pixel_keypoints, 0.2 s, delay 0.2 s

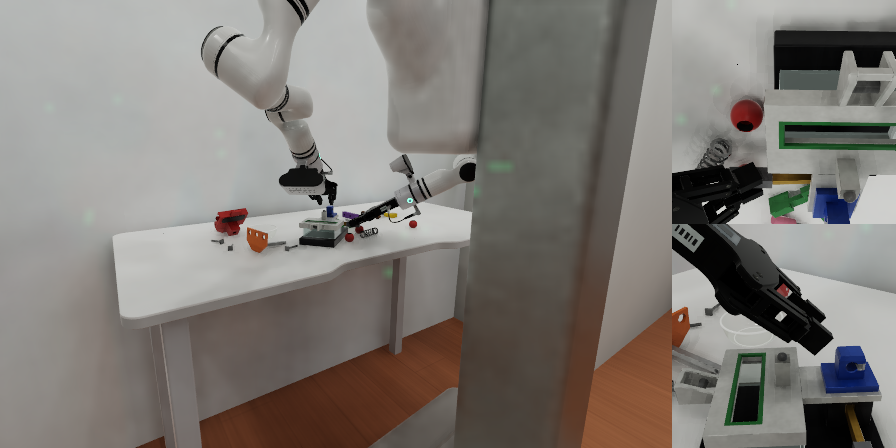R 51 -5 977, -84 42 35, 28 -23 93, 12. L -29 -65 952, 21 51 84, -96 -3 27, 26. Camera 273, 0 -97 -24

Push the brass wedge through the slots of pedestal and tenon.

R555470499516498505517495494 L478423500481464501499465499
